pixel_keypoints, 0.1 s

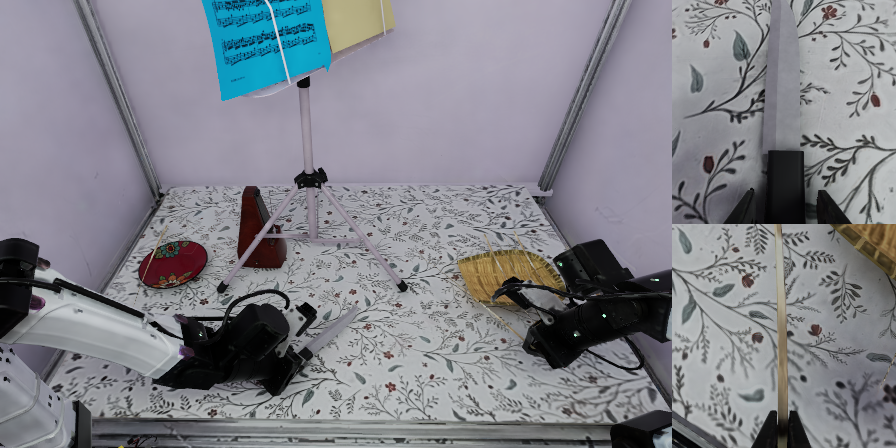R 338 213 649, -21 52 83, 85 -33 42, 4. L -76 250 696, 47 28 84, 71 45 -54, 37. Camera 663, -2 -76 -65

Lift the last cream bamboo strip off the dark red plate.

R744639510689668518696661512 L405689446459703457436674460
